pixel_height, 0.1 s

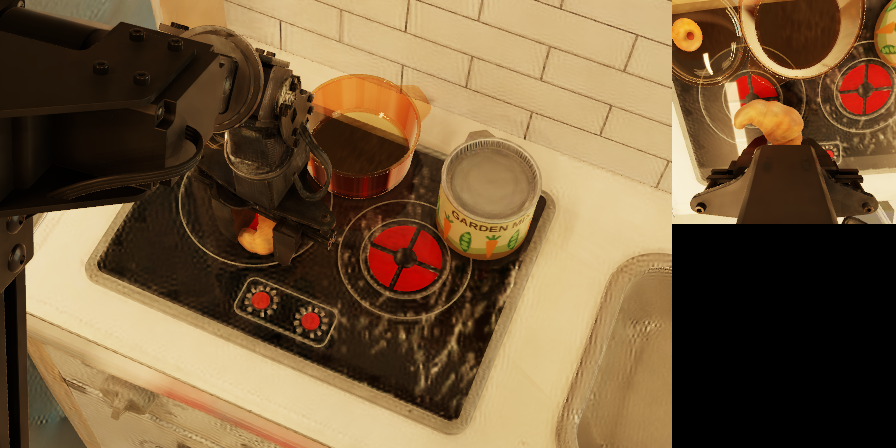R -46 639 347, 0 100 1, 87 1 -50, 28. Camera 681, 0 88 48, 100 0 0

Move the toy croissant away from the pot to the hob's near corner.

R270230046499501500472
